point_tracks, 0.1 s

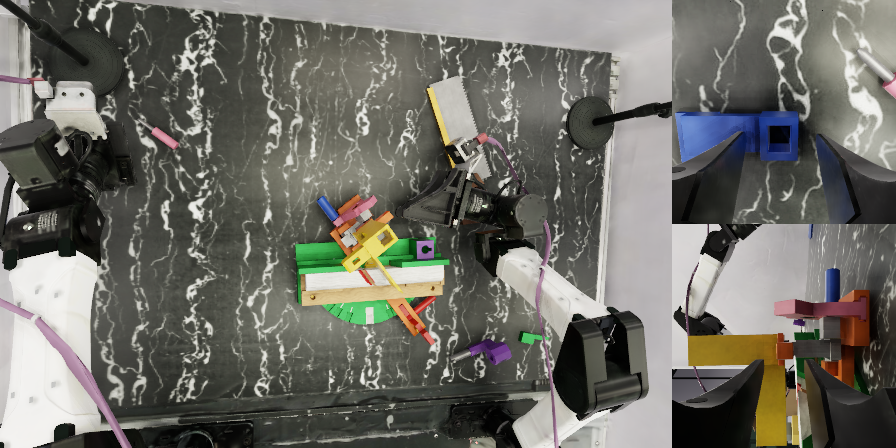R 125 -26 671, -96 -22 -18, -17 -7 98, 32. L -382 -112 629, -26 -63 74, 96 -7 27, 53. Camera 723, 18 6 -98
0: (468.8, 223.8, 0.692)
1: (412.7, 209.6, 0.645)
2: (402.4, 208.5, 0.697)
10: (87.7, 197.7, 0.541)
11: (128.3, 155.2, 0.639)
12: (78.6, 156.3, 0.619)

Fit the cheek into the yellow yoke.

0: (469.0, 223.7, 0.692)
1: (412.8, 209.6, 0.645)
2: (402.4, 208.5, 0.696)
10: (87.8, 194.8, 0.543)
11: (128.5, 152.3, 0.641)
12: (78.4, 153.3, 0.621)
